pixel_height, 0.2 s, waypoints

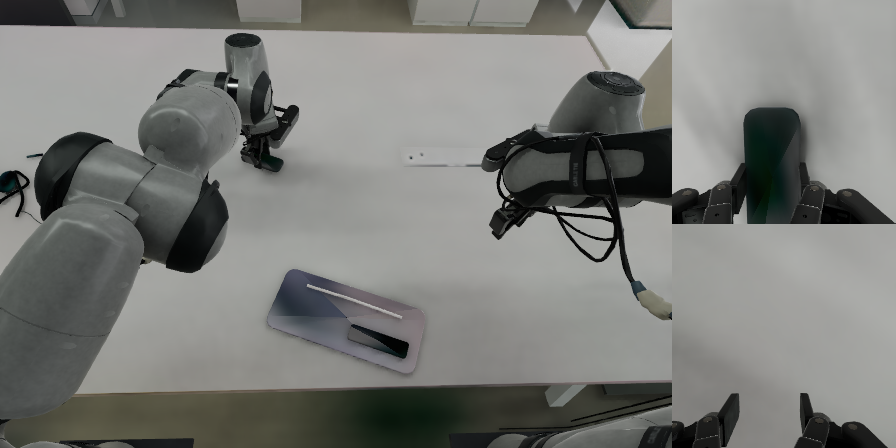R 373 678 437, 0 100 0, 85 0 53, 55. L -165 834 740, 0 100 0, -38 0 -93, 45. Camera 846, 3 84 54, 100 -4 0

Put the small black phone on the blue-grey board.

R510226170500501500501 L262159012500500500459
